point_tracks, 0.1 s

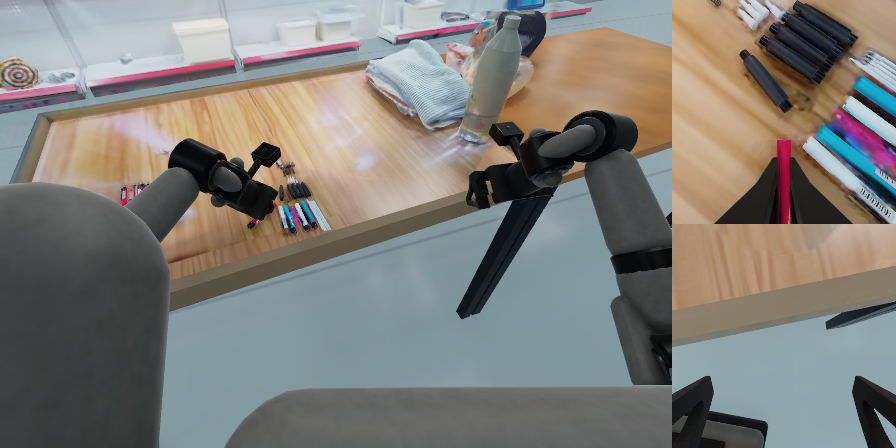R 306 -53 651, -9 24 97, 98 -14 13, 89. L -146 -35 717, 28 23 93, 86 37 -35, 7. Base. Camera 504, 0 -70 -72
0: (532.3, 172.9, 0.535)
1: (466.0, 200.5, 0.644)
2: (517.2, 193.2, 0.657)
10: (237.3, 189.7, 0.605)
11: (273.3, 210.0, 0.712)
12: (263.5, 205.6, 0.722)
base: (0.000, 0.000, 0.000)

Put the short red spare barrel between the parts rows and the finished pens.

0: (532.2, 172.7, 0.535)
1: (465.9, 200.4, 0.644)
2: (517.2, 193.1, 0.657)
10: (237.0, 189.1, 0.604)
11: (272.8, 209.4, 0.712)
12: (263.5, 205.3, 0.721)
